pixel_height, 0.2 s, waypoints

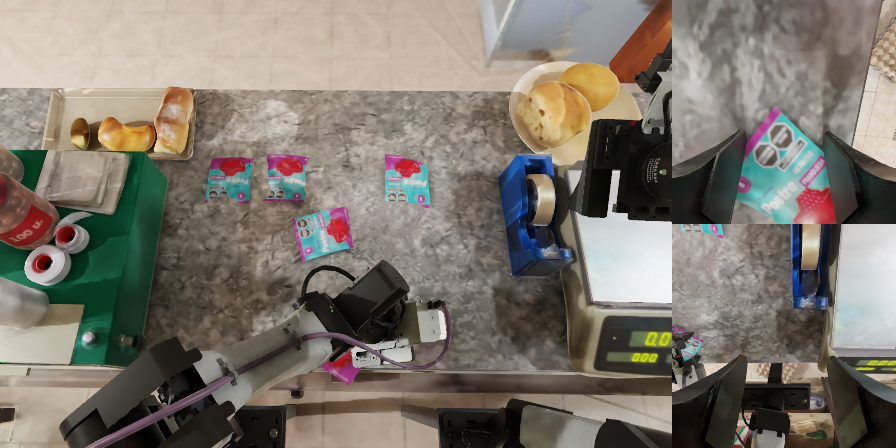R 319 476 216, 0 87 48, 100 2 -3, 65. L 72 783 100, 54 84 3, 6 0 -100, 63. Camera 800, 0 93 36, 100 1 0

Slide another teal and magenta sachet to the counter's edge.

R605200325500500500499 L351343015497497504501
